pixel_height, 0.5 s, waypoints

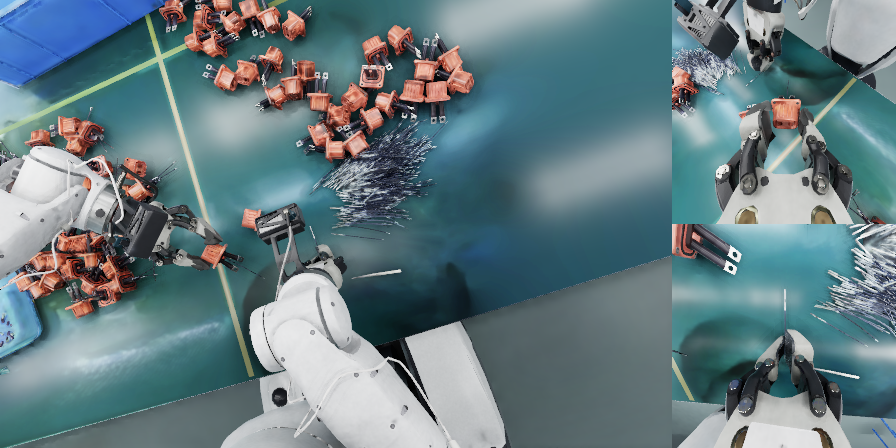R -174 702 -9, -15 94 32, 93 2 36, 1. L -340 622 6, 79 48 -38, -44 0 -90, 34. Camera 713, -21 98 7, 98 21 0

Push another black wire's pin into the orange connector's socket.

R316265033506484506499 L210251091500500500466
